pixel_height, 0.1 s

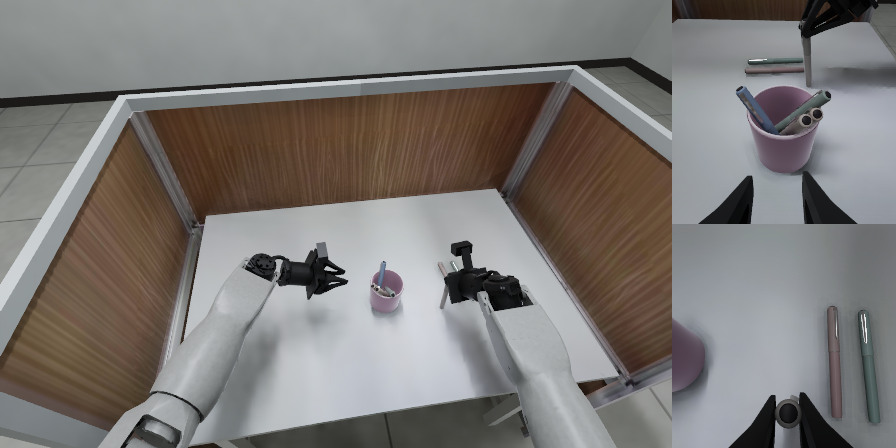R 293 751 466, -18 75 64, 97 1 25, 15. L 10 729 461, 91 38 16, 17 -1 -99, 29. Base. Camera 879, -1 75 66, 100 1 0

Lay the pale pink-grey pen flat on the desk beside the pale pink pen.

R447274125501501500495 L343276155501500498501 B500500500
